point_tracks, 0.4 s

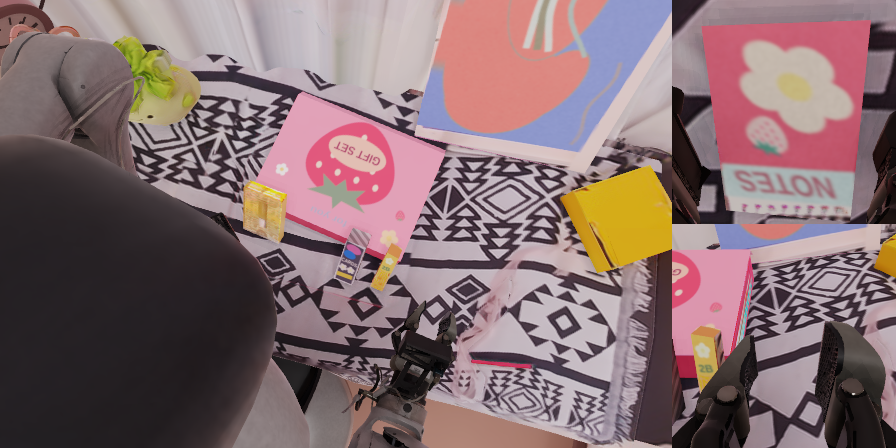R 160 141 814, 38 -85 36, 92 39 -7, 37. L -237 82 1003, 34 -3 94, 54 82 -17, 103. Camera 1009, 1 -21 -98
0: (410.7, 382.7, 0.771)
1: (418.7, 304.0, 0.816)
2: (451.9, 318.2, 0.812)
10: (178.8, 272.4, 0.890)
11: (232.8, 291.1, 0.993)
12: (201.6, 239.4, 1.013)

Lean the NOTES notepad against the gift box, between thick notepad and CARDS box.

0: (410.7, 382.6, 0.771)
1: (418.7, 304.0, 0.816)
2: (452.0, 318.2, 0.812)
10: (178.0, 272.3, 0.889)
11: (224.2, 277.6, 0.996)
12: (208.8, 252.1, 1.007)
